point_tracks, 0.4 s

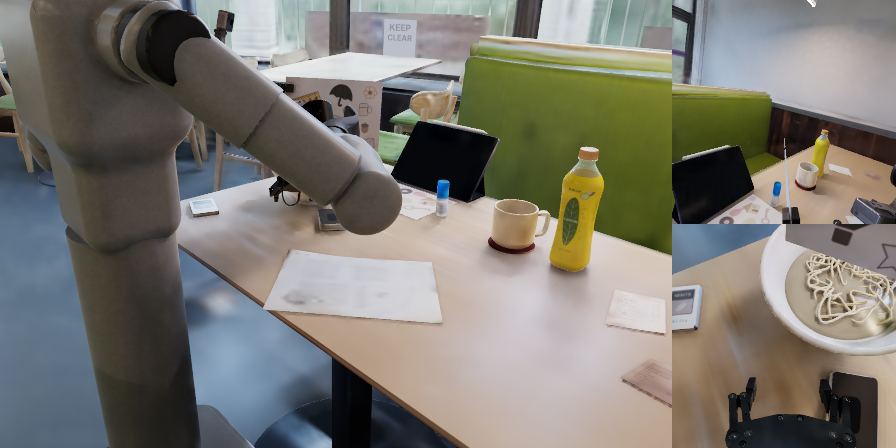R -90 -63 1241, -24 42 88, 96 -2 27, 70. L -103 -304 1285, 98 10 -17, -19 20 -96, 2. Camera 511, 0 -92 -40
0: (304.8, 166.7, 1.136)
1: (273.7, 195.1, 1.229)
2: (314.7, 194.7, 1.253)
10: (238.8, 84.8, 1.306)
11: (288.5, 87.9, 1.275)
12: (291.1, 88.2, 1.296)

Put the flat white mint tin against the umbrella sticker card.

0: (248.1, 166.1, 1.145)
1: (217.5, 193.3, 1.233)
2: (258.8, 191.4, 1.266)
10: (238.8, 84.9, 1.306)
11: (288.6, 88.0, 1.276)
12: (291.0, 88.2, 1.295)
